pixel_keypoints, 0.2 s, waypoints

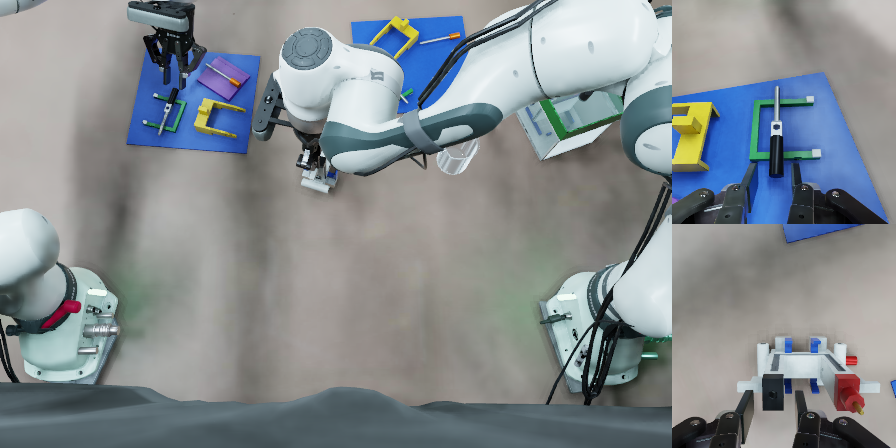R -36 -136 1084, 1 30 95, 31 -91 28, 38. L -361 -321 1246, -18 83 53, -96 -27 9, 31. Camera 1146, 1 -29 -96

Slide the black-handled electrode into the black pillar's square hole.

R479359511476421509486380511 L340213503327289503351298504
